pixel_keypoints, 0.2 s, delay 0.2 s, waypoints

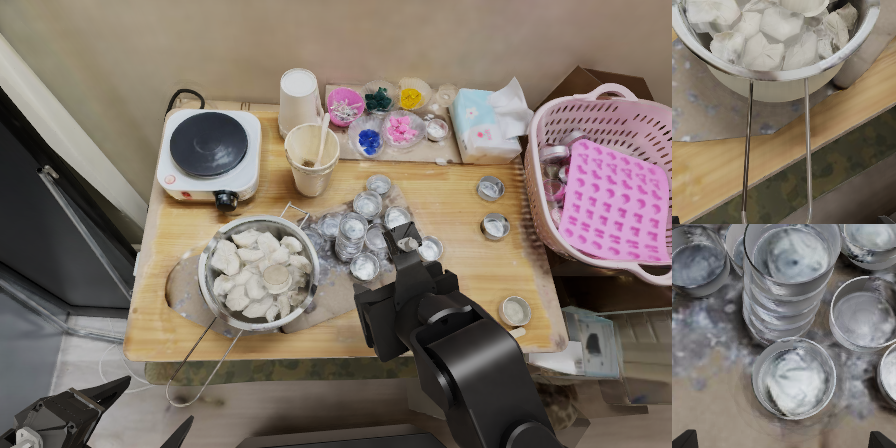R 55 72 456, -33 -26 91, 91 -34 23, 57. L -160 160 318, 28 -29 92, 88 46 -12, 65. Camera 511, 7 -39 -92

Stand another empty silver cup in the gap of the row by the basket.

R594656545514603537570567536 L159920500358817498274736501
